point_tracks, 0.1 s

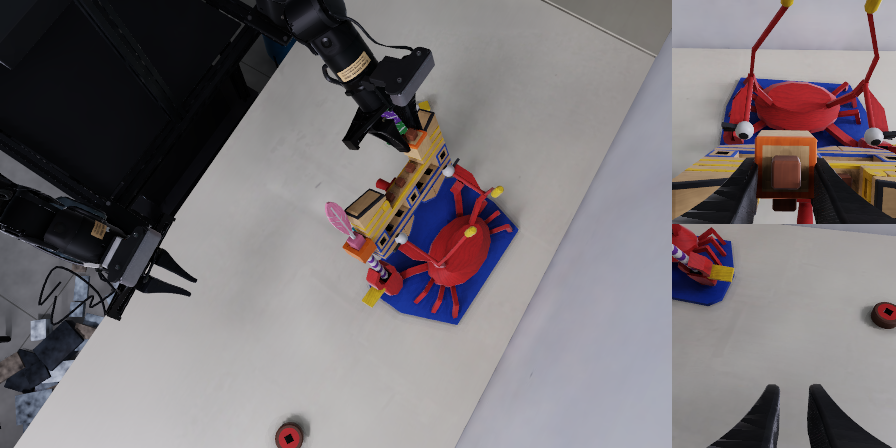R -232 91 734, 72 46 52, -41 88 -22, 15. L 107 -133 720, 60 58 55, -56 80 -22, 31. Camera 964, 0 -21 -98
0: (108.0, 249.6, 0.672)
1: (189.4, 273.5, 0.738)
2: (178.4, 294.3, 0.730)
10: (361.5, 75.6, 0.654)
11: (398.5, 148.4, 0.715)
12: (416.4, 122.6, 0.726)

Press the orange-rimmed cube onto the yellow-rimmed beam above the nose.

0: (108.1, 249.6, 0.672)
1: (189.6, 273.3, 0.738)
2: (178.3, 294.6, 0.730)
10: (342.3, 88.0, 0.674)
11: (385.7, 150.8, 0.736)
12: (392.8, 140.9, 0.741)
